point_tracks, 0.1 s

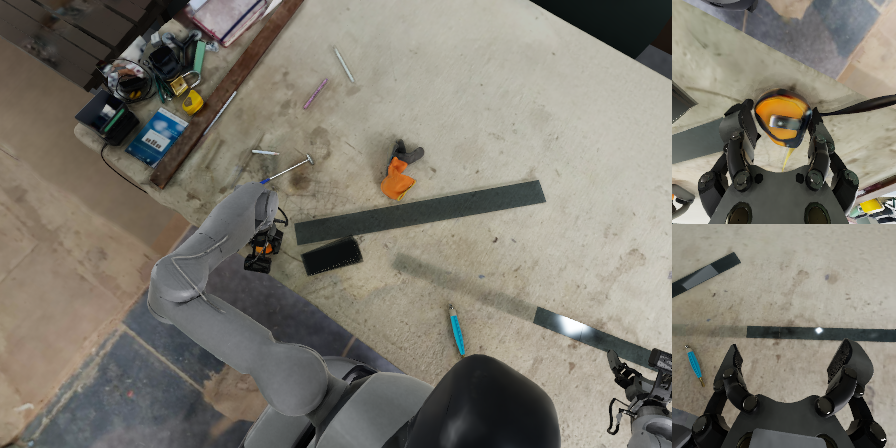R 675 304 1132, 27 -56 78, 94 34 -9, 121. L -203 53 1434, -3 42 91, -99 -16 4, 69. Camera 1413, 0 -27 -96
0: (649.1, 405.2, 1.038)
1: (606.8, 348.8, 1.138)
2: (669.0, 371.5, 1.126)
10: (259.8, 224.8, 1.326)
11: (249.0, 240.2, 1.436)
12: (279.7, 245.2, 1.432)

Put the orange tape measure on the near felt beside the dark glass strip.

10: (259.3, 224.0, 1.315)
11: (255.4, 240.9, 1.424)
12: (272.2, 243.7, 1.422)
